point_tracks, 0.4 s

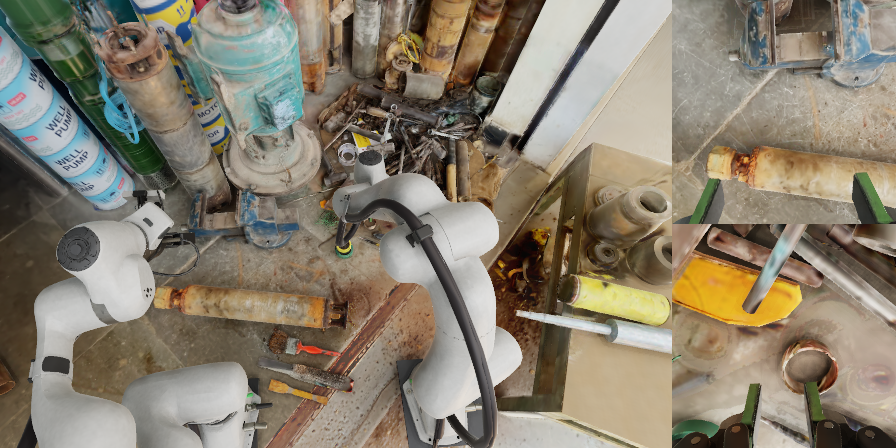R 104 -20 1330, 2 49 87, 99 -15 6, 29. L -409 39 910, -3 0 100, 100 -7 3, 85. Camera 1213, -2 -48 -88
0: (366.4, 200.4, 1.226)
1: (357.9, 219.5, 1.329)
2: (371.2, 217.5, 1.332)
10: (147.9, 242.1, 0.790)
11: (192.8, 238.1, 0.912)
12: (149.9, 241.2, 0.909)

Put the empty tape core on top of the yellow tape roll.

0: (366.1, 203.6, 1.247)
1: (357.9, 221.8, 1.351)
2: (370.9, 219.8, 1.354)
